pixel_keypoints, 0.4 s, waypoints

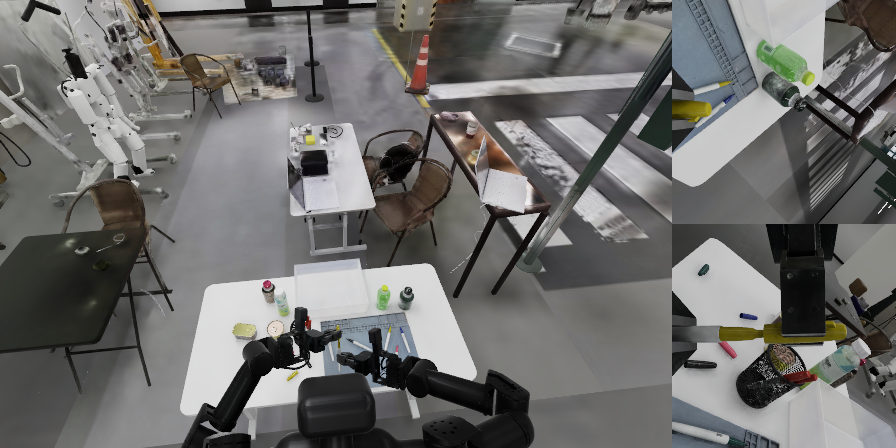R 20 499 1155, -83 3 56, 56 -3 83, 11. L 2 409 1153, 81 -5 58, 58 -2 -81, 14. Camera 1349, -2 -70 -71

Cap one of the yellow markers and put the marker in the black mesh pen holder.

R534709499504700503506697495 L474695500503683505500680495
